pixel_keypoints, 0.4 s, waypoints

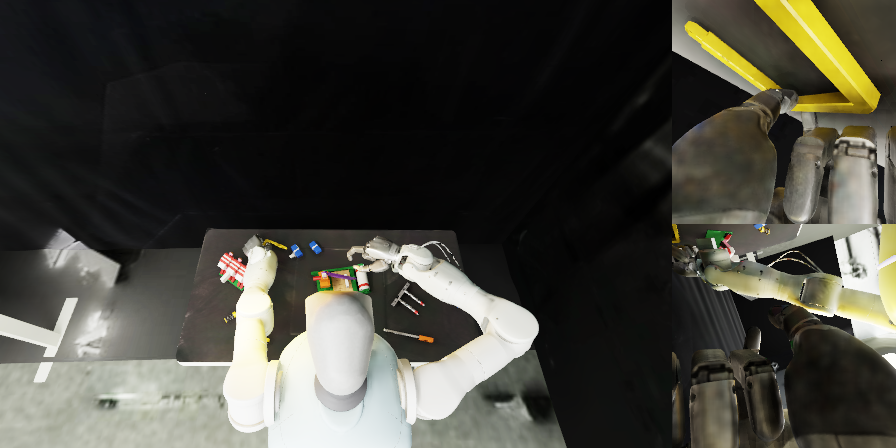R 58 134 1151, -79 44 42, 44 89 -12, 19, tips -35 -82 200, -31 -104 199, -18 -76 102, 2 -77 94, 20 -85 82. L -330 86 1551, 21 7 97, -91 -34 22, 10, tips -42 90 191, -41 107 192, -20 77 100, 0 79 94, 18 86 83. Camera 1366, 1 -54 -84

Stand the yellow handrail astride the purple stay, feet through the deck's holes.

R547536499514548499520567498t500499500r500500500 L420516429439521425442522423m500500500
